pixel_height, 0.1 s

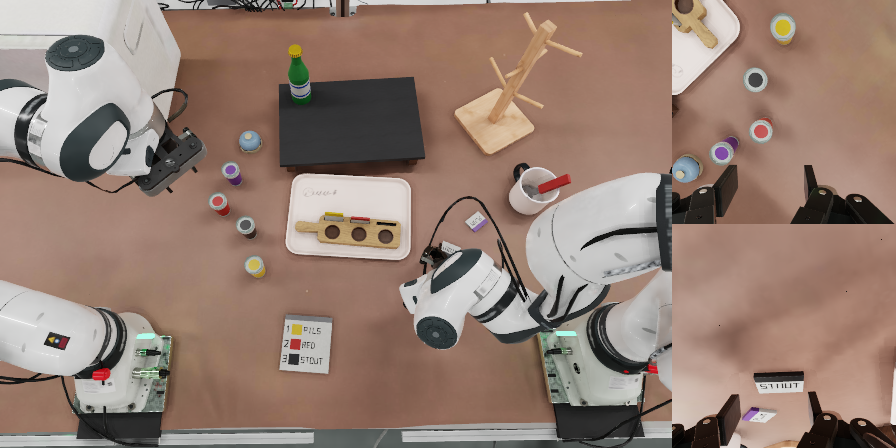R 263 1005 302, 27 73 62, -91 0 41, 61. L -323 776 393, -1 100 1, -71 0 -71, 58. Camera 1037, -1 94 35, 100 2 0

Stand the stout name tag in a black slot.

R449254015498501500501 L180177261500500500499
